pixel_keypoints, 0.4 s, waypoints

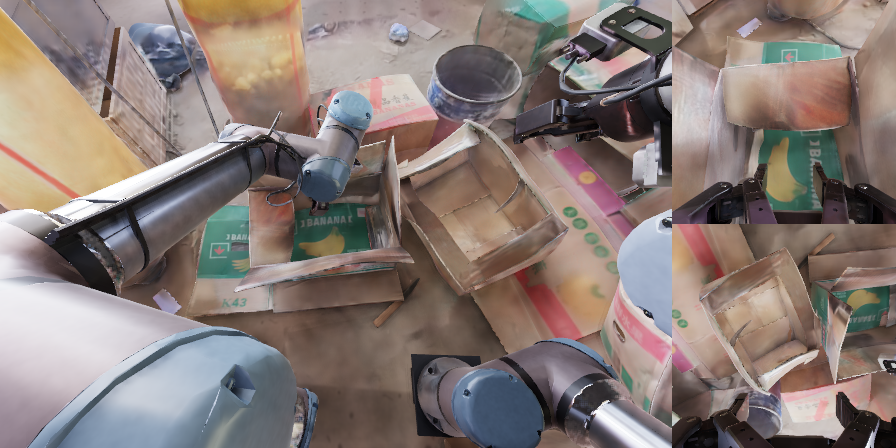R 311 -131 406, 0 -6 100, -100 0 0, 88. L -59 -54 728, -28 46 84, -8 -88 46, 49. Camera 938, -2 -43 -90

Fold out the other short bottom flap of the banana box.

L492478694474494655475526650
